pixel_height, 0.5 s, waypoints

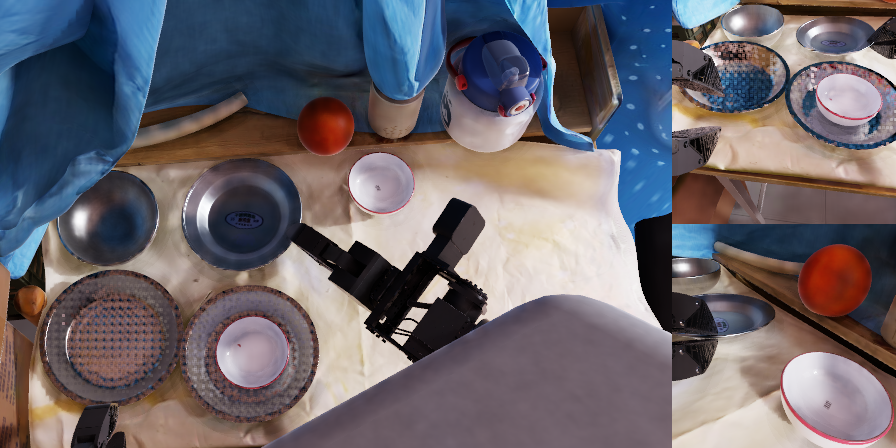R -50 854 299, -63 51 58, 50 85 -20, 3. L -242 815 64, -3 78 62, 9 62 -78, 31. Camera 887, 0 94 34, 100 0 0

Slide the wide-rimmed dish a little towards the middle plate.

R298239027500500499519 L114425073500500500499
